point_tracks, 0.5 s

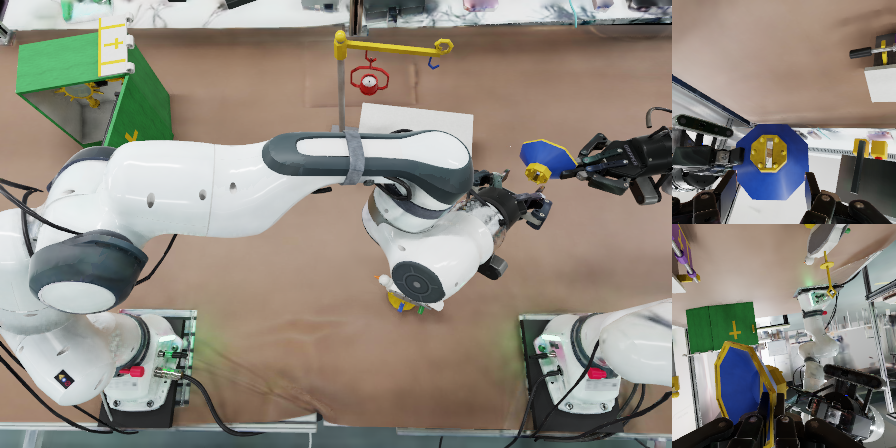R 434 -97 752, -97 19 17, 9 88 -46, 5. L 333 -75 721, 66 -41 63, -74 -49 46, 58. Camera 1051, -2 -32 -95
0: (638.3, 158.2, 0.731)
1: (565.6, 166.4, 0.757)
2: (570.3, 177.4, 0.746)
10: (493.9, 208.4, 0.646)
11: (501.3, 173.0, 0.739)
12: (542.9, 192.0, 0.703)

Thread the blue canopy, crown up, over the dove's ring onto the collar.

0: (638.9, 155.4, 0.731)
1: (566.3, 163.6, 0.757)
2: (569.8, 172.5, 0.748)
10: (494.3, 207.5, 0.650)
11: (502.2, 173.2, 0.743)
12: (542.9, 193.0, 0.708)
